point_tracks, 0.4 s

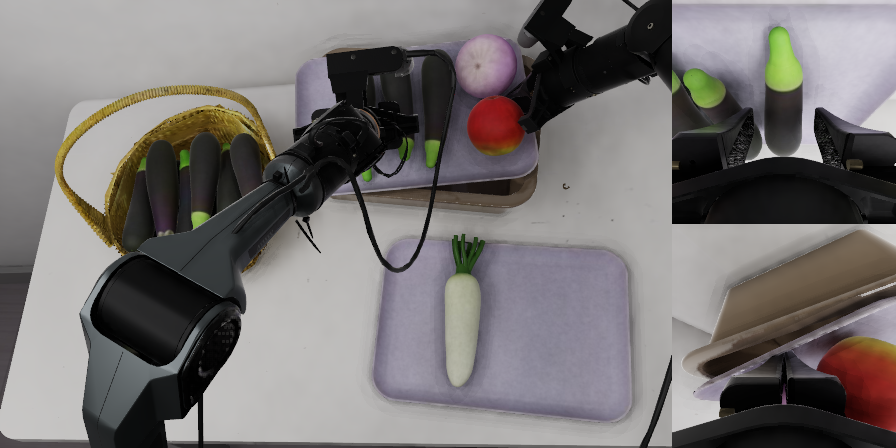R 224 -154 878, -47 15 87, -55 72 -42, 0. L 31 -125 875, 11 -22 97, -99 9 13, 51. Camera 863, -17 -42 -89
0: (587.7, 70.2, 0.774)
1: (516.6, 97.1, 0.882)
2: (509.6, 107.4, 0.874)
10: (352.4, 132.9, 0.759)
11: (332.5, 127.5, 0.880)
12: (388.8, 121.3, 0.870)

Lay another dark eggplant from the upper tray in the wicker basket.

0: (587.8, 70.3, 0.774)
1: (516.7, 97.2, 0.882)
2: (509.7, 107.5, 0.874)
10: (353.8, 136.9, 0.766)
11: (334.1, 131.8, 0.888)
12: (390.6, 125.5, 0.878)
